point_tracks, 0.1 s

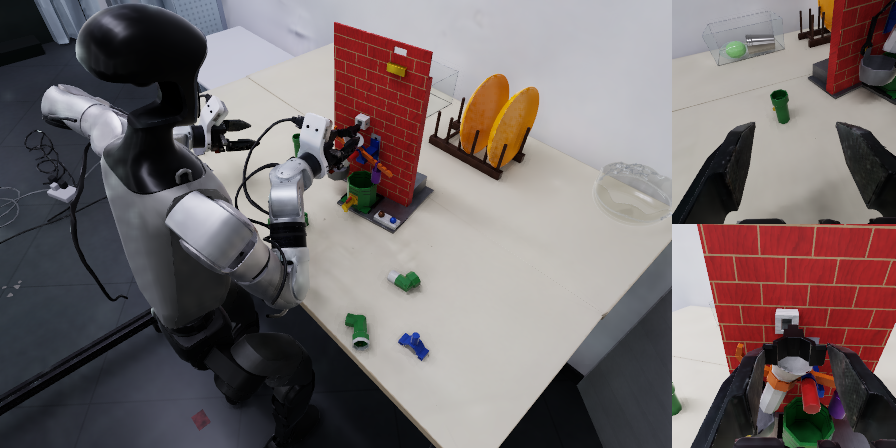R 18 -173 861, 61 -57 55, 79 42 -44, 43. L -193 -204 984, 85 -15 50, 43 74 -52, 59. Camera 683, 0 -70 -72
0: (306.0, 166.8, 0.795)
1: (332.4, 131.2, 0.875)
2: (358.1, 141.9, 0.848)
10: (197.0, 136.2, 0.925)
11: (256.7, 144.8, 0.964)
12: (245.1, 122.8, 1.005)

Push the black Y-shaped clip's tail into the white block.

0: (305.3, 165.0, 0.801)
1: (340.1, 132.9, 0.871)
2: (348.2, 136.3, 0.862)
10: (197.0, 136.3, 0.925)
11: (256.7, 144.9, 0.964)
12: (245.1, 122.8, 1.005)
